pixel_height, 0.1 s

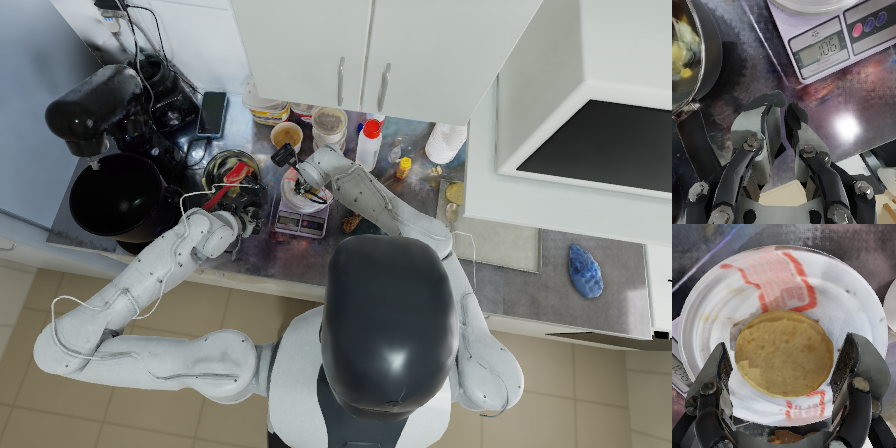R -81 1070 472, -25 94 23, 67 0 74, 90. L -211 1004 330, 28 87 41, 83 0 -56, 0. Camera 1118, 1 95 30, 100 -1 0

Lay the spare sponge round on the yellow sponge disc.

R306183050500500500501 L257220115500500500500
